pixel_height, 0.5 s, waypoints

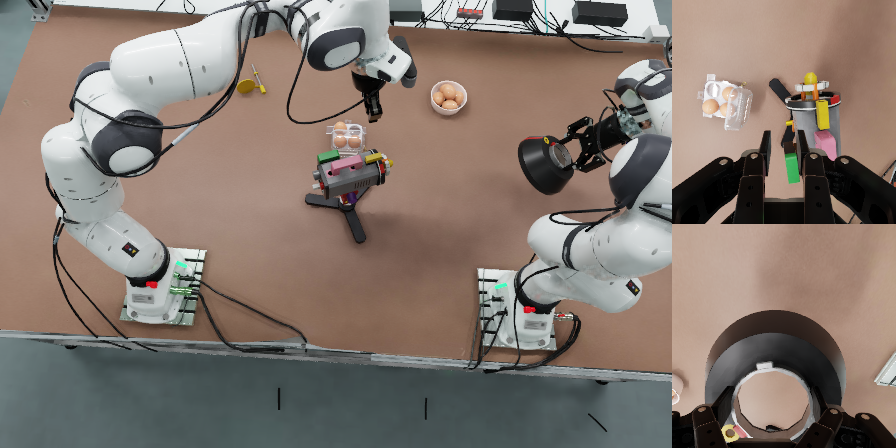R 651 1080 623, -49 87 -2, 4 0 -100, 78. L 97 903 638, 12 99 -6, 18 -8 -98, 27. Camera 1276, 1 93 36, 100 -1 0

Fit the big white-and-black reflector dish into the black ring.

R504122277482522556460 L363057423512516431500
